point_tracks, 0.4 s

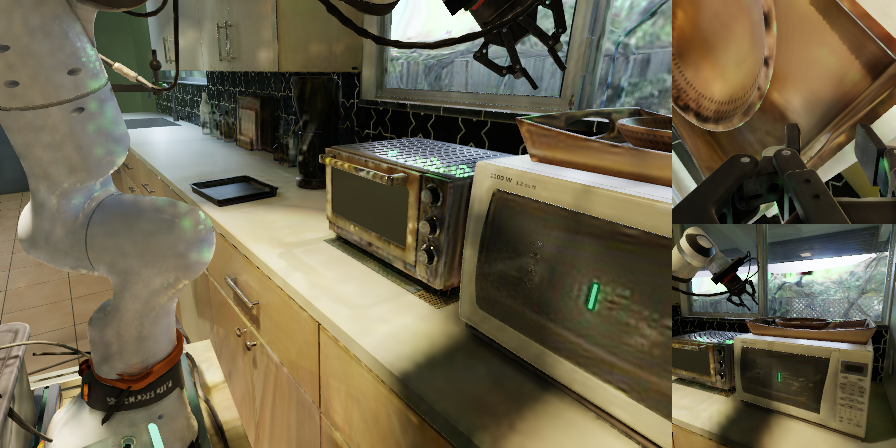R 316 -227 652, 60 79 9, -73 50 47, 40. Camera 685, 0 -94 -34
0: (500.6, 6.9, 0.641)
1: (565.3, 60.0, 0.638)
2: (527.3, 86.5, 0.666)

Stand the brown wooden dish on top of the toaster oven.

0: (541.8, 7.6, 0.613)
1: (605.8, 68.3, 0.603)
2: (562.5, 93.1, 0.634)
